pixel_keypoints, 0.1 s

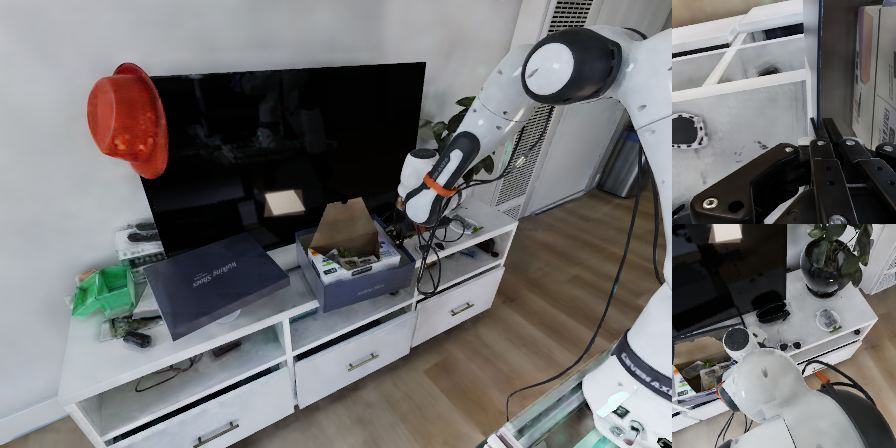R 209 67 1079, -6 74 67, -95 17 -26, 4. Camera 1229, 1 -85 -53

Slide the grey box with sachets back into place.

R567488502562529500558530503
